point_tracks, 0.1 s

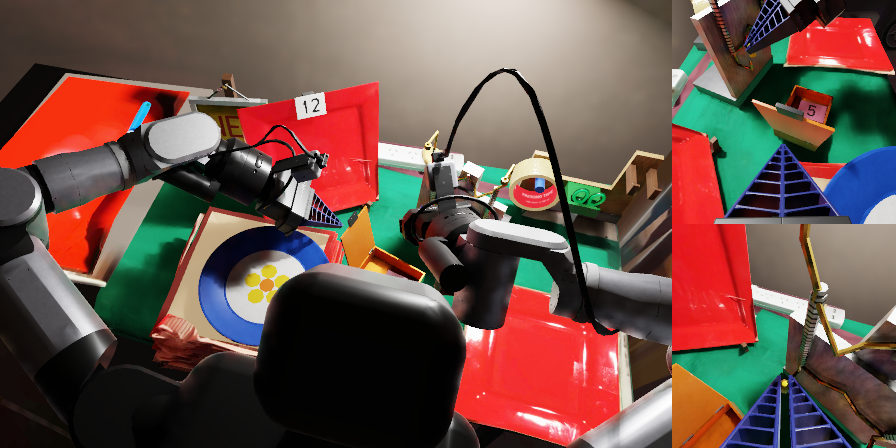R 156 -27 878, -11 -36 93, 99 -16 6, 10. L 3 0 880, 83 41 37, -15 82 -56, 0. Camera 843, 0 -56 -83
0: (448.5, 234.5, 0.767)
1: (418.0, 209.5, 0.877)
2: (434.8, 206.9, 0.879)
10: (277.2, 193.9, 0.836)
11: (337.1, 228.6, 0.875)
12: (338.8, 219.1, 0.886)

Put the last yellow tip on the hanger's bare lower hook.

0: (447.1, 235.6, 0.772)
1: (419.6, 207.7, 0.880)
2: (430.8, 206.0, 0.882)
10: (277.2, 193.8, 0.836)
11: (337.1, 228.5, 0.875)
12: (338.8, 219.1, 0.886)
